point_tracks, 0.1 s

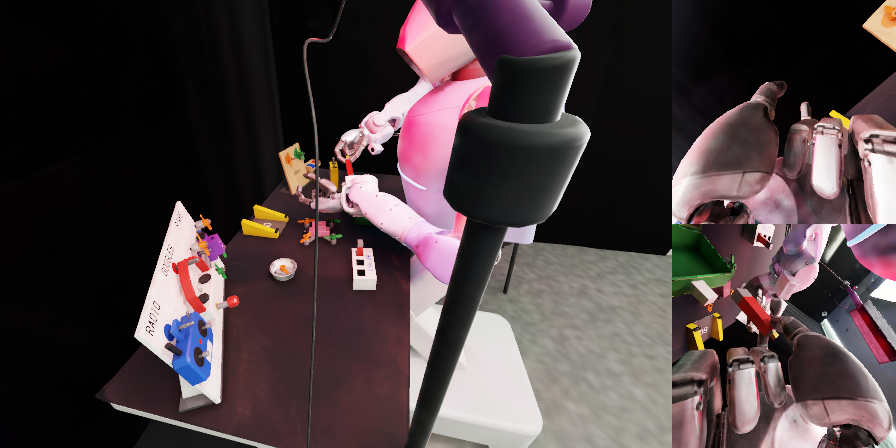R 42 -223 1021, -10 87 -48, 94 -7 -33, 13, tips -47 -78 196, -45 -99 196, -28 -75 101, -8 -76 93, 11 -84 84. L -103 -136 942, -64 -70 33, -44 67 60, 36, tips -50 73 196, -48 119 196, -28 79 96, -7 80 91, 13 87 82. Camera 597, 0 -83 -55
0: (350.8, 135.0, 1.078)
1: (343.6, 160.8, 1.026)
2: (352.6, 159.4, 1.015)
3: (-0.047, -0.078, 0.196)
4: (-0.045, -0.099, 0.196)
5: (-0.028, -0.075, 0.101)
6: (-0.008, -0.076, 0.093)
7: (0.011, -0.084, 0.084)
10: (327.3, 207.0, 0.903)
11: (300.8, 188.1, 0.958)
12: (307.3, 174.8, 0.925)
13: (-0.050, 0.073, 0.196)
14: (-0.048, 0.119, 0.196)
15: (-0.028, 0.079, 0.096)
16: (-0.007, 0.080, 0.091)
17: (0.013, 0.087, 0.082)

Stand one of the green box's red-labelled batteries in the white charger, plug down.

0: (347.4, 134.8, 1.077)
1: (340.3, 159.3, 1.019)
2: (347.4, 157.8, 1.009)
5: (-0.028, -0.074, 0.101)
10: (327.3, 207.0, 0.902)
11: (300.8, 188.1, 0.958)
12: (307.2, 174.9, 0.925)
14: (-0.049, 0.119, 0.196)
